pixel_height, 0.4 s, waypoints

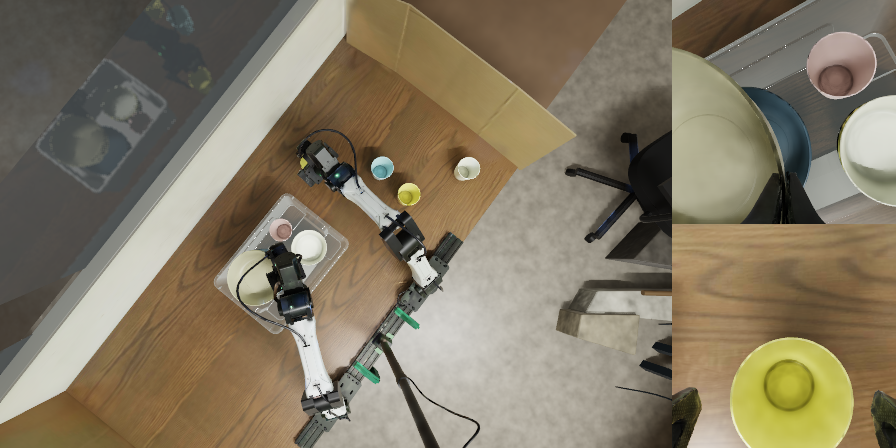R -84 1328 307, -44 83 35, 63 0 78, 90. L -173 1218 -33, -39 84 37, 87 21 44, 4. Camera 1443, 0 100 7, 100 0 0

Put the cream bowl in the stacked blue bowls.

R312163091499500499499 L282264153497496500496
